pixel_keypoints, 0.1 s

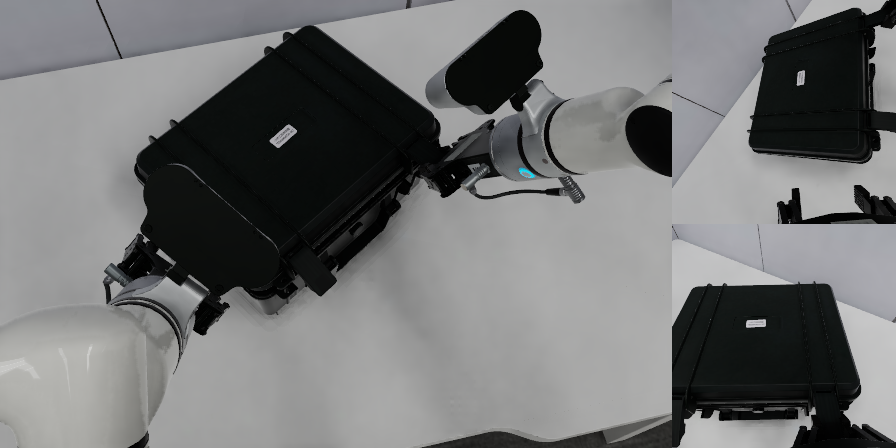R 107 -62 762, -35 2 94, 71 -65 28, 22. L -138 45 659, -7 -14 99, 76 64 15, 60. Camera 824, 0 -41 -91

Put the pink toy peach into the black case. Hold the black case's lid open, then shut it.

R669396506593428507614401503 L323627500382620501307531499
